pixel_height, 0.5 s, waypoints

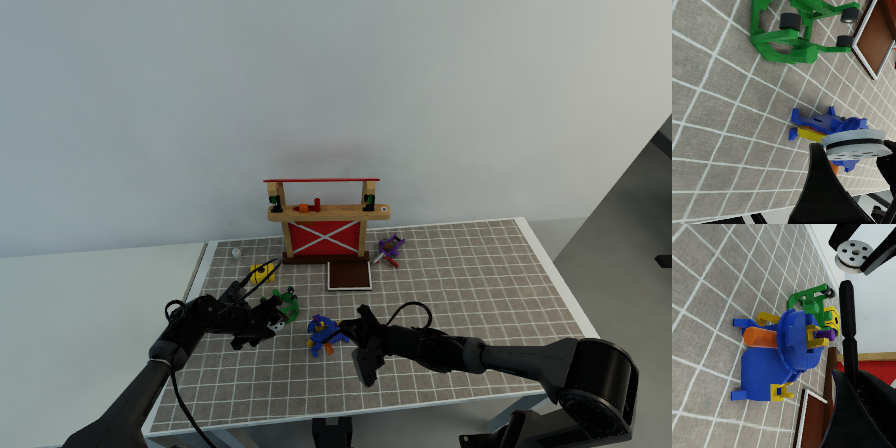R 18 743 347, -76 45 47, -25 -87 43, 7. L -141 747 357, 46 82 34, 67 -57 48, 40. Camera 889, 0 75 67, 100 0 0

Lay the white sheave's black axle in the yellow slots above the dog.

R343328144500499501493 L288335152538561525460
